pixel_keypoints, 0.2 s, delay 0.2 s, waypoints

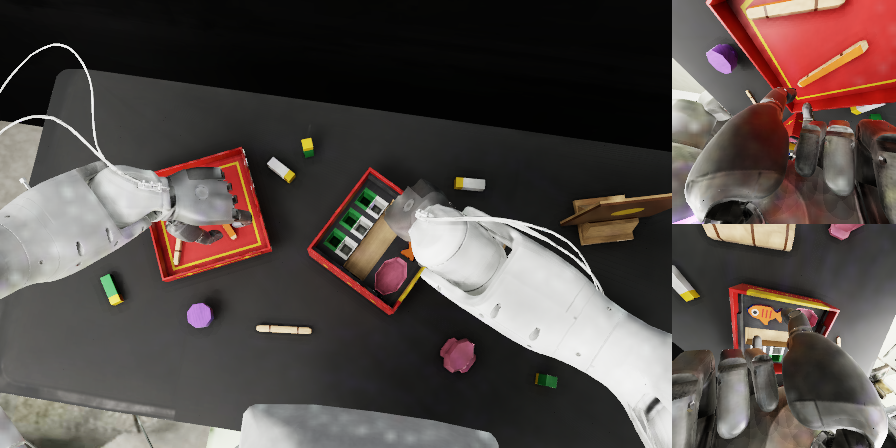R 133 21 943, 30 26 92, 32 88 -36, 53, tips -55 -64 199, -52 -127 199, -26 -77 96, -8 -80 90, 10 -87 79. L -179 8 971, 8 29 95, 83 -55 10, 20, tips -45 81 192, -44 109 192, -25 79 99, -6 81 93, 14 87 84. Camera 1030, 0 -19 -98

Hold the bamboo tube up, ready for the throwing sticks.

R571487482575487485593551484t500500500i500500500r500500500 L371473500403497500381519500t501501499i500499500
